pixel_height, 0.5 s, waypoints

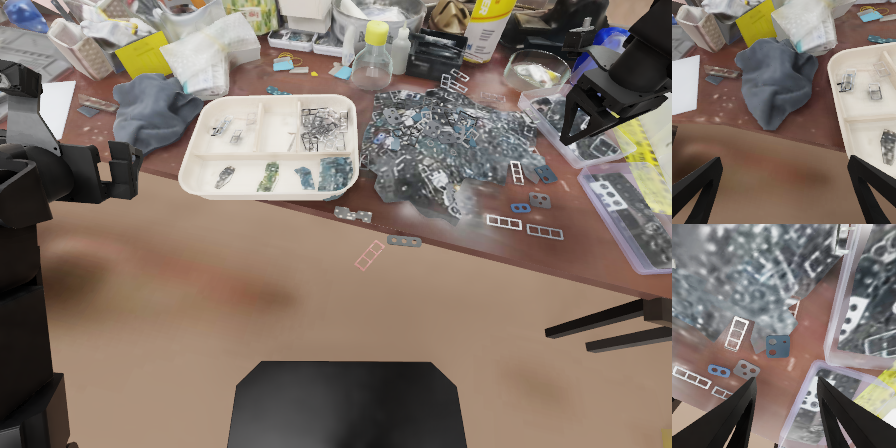R 367 321 341, 0 100 1, 93 0 37, 47. L -322 299 282, -9 55 83, 99 16 0, 99. Base. Camera 408, 0 87 50, 100 0 0

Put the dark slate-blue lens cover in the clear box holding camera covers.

R558157045497502507501 L096153109500500500500
